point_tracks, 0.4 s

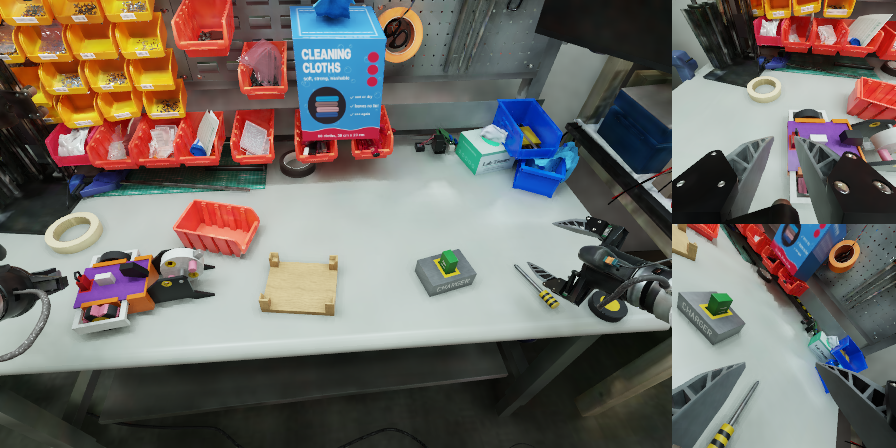R 400 44 692, -40 -30 87, 52 -85 -6, 84. L -499 96 639, -15 -8 99, 98 -15 13, 24. Camera 658, 0 -69 -73
0: (617.2, 274.4, 0.589)
1: (534.3, 270.8, 0.695)
2: (564.9, 223.9, 0.689)
10: (-5.1, 298.9, 0.521)
11: (61.4, 277.5, 0.642)
12: (34.1, 281.9, 0.636)

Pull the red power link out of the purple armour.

10: (-5.2, 300.4, 0.522)
11: (60.9, 279.3, 0.644)
12: (33.8, 283.6, 0.638)
